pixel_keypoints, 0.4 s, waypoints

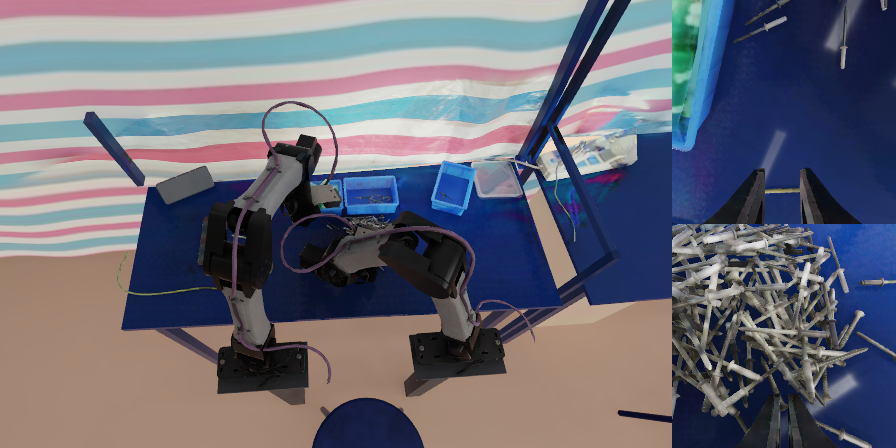R 88 88 1041, 43 -13 89, 88 26 -39, 4. L -82 -10 994, 2 49 87, 43 78 -45, 17. Camera 973, -2 -48 -88

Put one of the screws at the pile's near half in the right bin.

R514567492529549491535552494 L463456501471505499464485503
